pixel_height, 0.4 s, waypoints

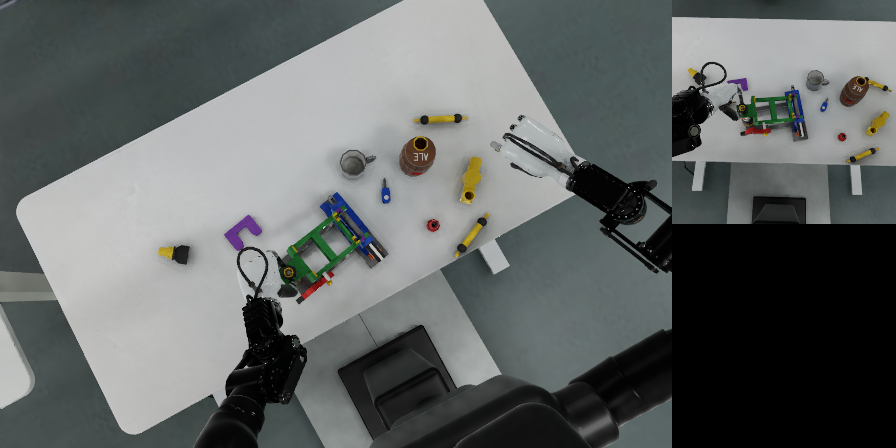R 324 1140 253, -35 93 -15, -73 -18 66, 31, tips -67 132 180, -67 177 195, -65 125 143, -84 131 131, -103 137 120. L -94 1246 37, 54 83 16, -54 19 82, 28, tips 38 112 195, 42 174 210, 45 124 155, 66 127 146, 87 134 139. Camera 1395, 0 99 11, 100 0 0

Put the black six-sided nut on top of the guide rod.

R506157254500500500504t500500500i500499500 L288274147500537500472t500500500i500500500
